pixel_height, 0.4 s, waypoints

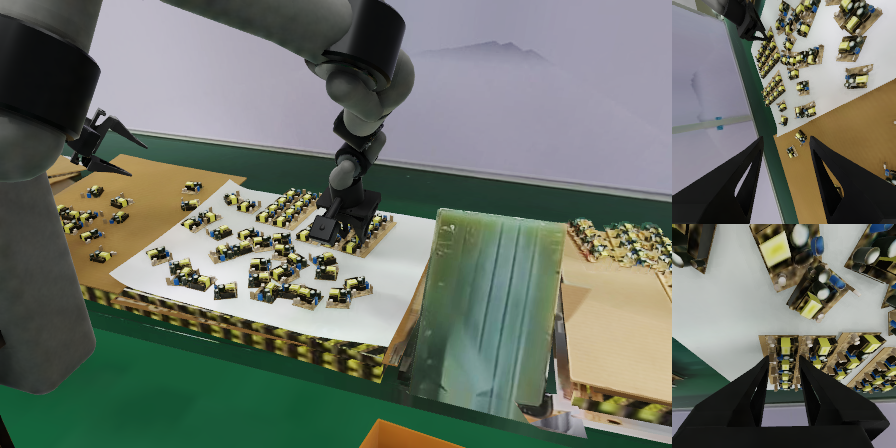R 32 488 844, 13 96 23, -88 1 48, 36. L -372 352 891, 76 61 23, -50 77 -39, 55. Camera 522, 0 48 88, 100 0 0

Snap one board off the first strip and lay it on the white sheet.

R354239024500500501501 L134159170500500500501
